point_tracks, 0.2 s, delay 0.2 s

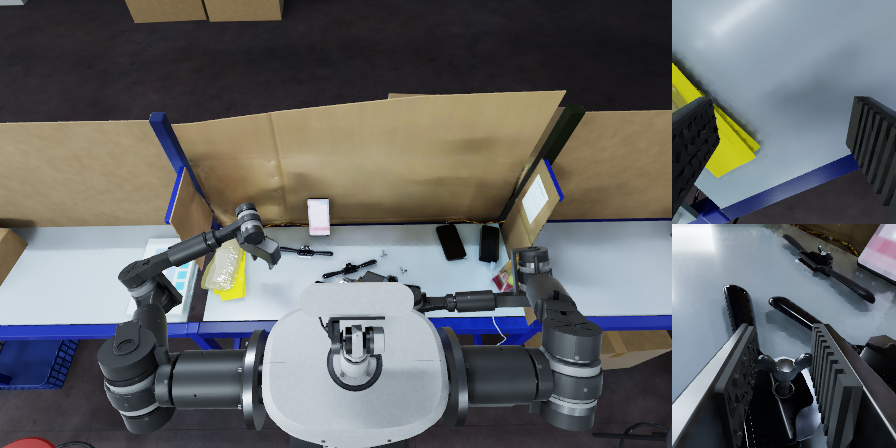R 28 208 1361, -76 -23 60, 52 -78 36, 24. L -241 124 1299, 1 56 83, 87 40 -28, 60. Camera 1281, -2 -56 -83
0: (372.2, 295.4, 1.289)
1: (340.9, 288.9, 1.353)
2: (347.3, 278.3, 1.369)
10: (257.3, 242.5, 1.200)
11: (273.6, 266.3, 1.288)
12: (254.0, 256.1, 1.311)

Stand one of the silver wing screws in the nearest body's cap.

0: (372.0, 295.7, 1.291)
1: (340.8, 288.9, 1.356)
2: (347.0, 278.9, 1.371)
